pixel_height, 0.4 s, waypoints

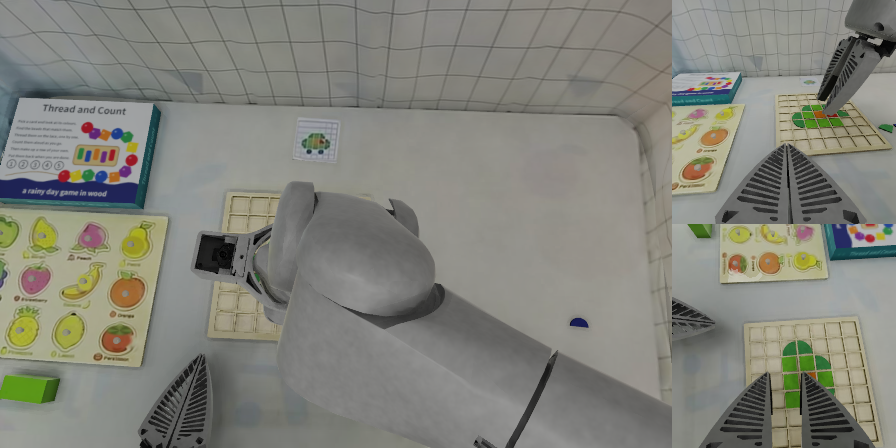R -90 610 70, -25 97 3, 14 0 99, 38. L -184 617 -32, 12 51 85, 99 0 -14, 0. Camera 683, -2 97 24, 100 2 0

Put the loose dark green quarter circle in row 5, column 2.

R276286073500500500502 L199368073501500500500
